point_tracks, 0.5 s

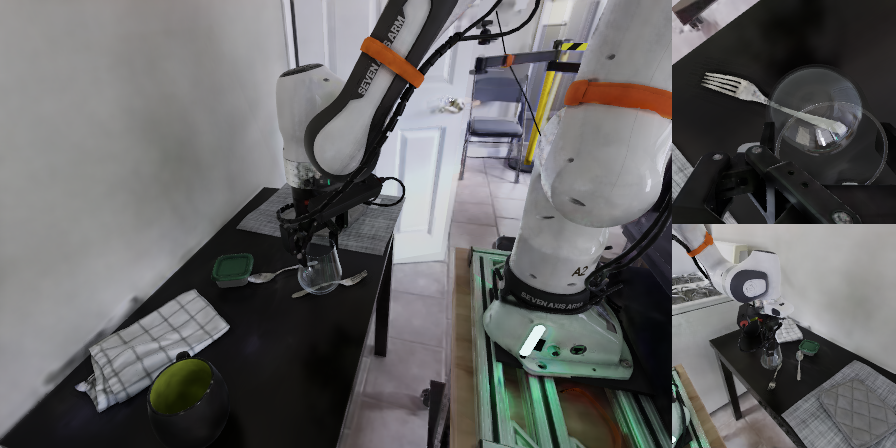R -34 63 678, 5 84 54, -76 38 -52, 76. Camera 534, -4 -84 -53
0: (314.0, 203.1, 0.612)
1: (337.0, 245.1, 0.703)
2: (299.5, 265.7, 0.652)

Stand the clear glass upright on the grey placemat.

0: (335.4, 180.4, 0.676)
1: (346.7, 225.4, 0.755)
2: (328.0, 235.2, 0.724)
